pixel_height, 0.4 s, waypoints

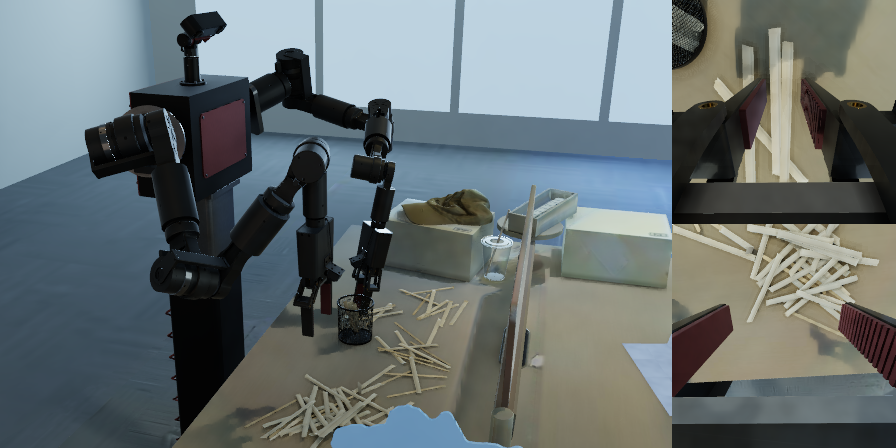R -37 704 1337, 1 100 2, -36 2 -93, 86. L 63 861 1740, -19 98 -8, -39 0 92, 31. Camera 885, 0 34 94, 100 0 0

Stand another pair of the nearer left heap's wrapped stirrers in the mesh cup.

R318325181 L360307020499500500501
